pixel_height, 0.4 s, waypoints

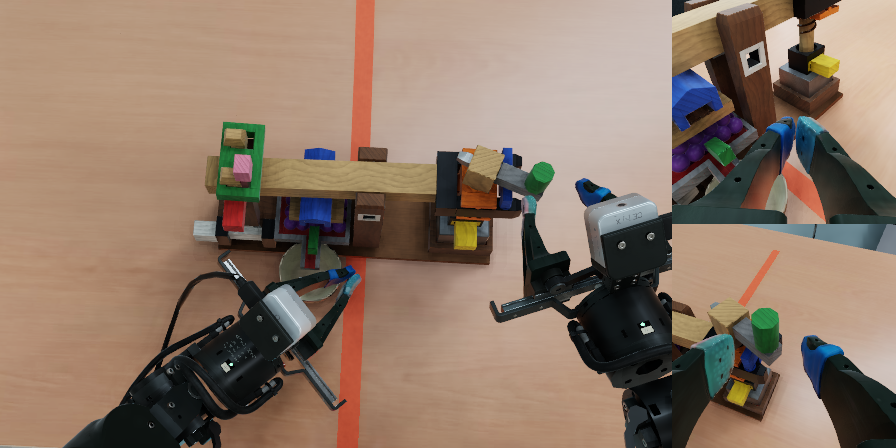R 173 705 231, -28 33 90, 95 0 30, 39. L 10 833 199, 76 15 63, 62 10 -78, 0. Camera 914, 0 96 29, 100 0 0

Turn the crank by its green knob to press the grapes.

R538176196499499500501 L347280080500500500500
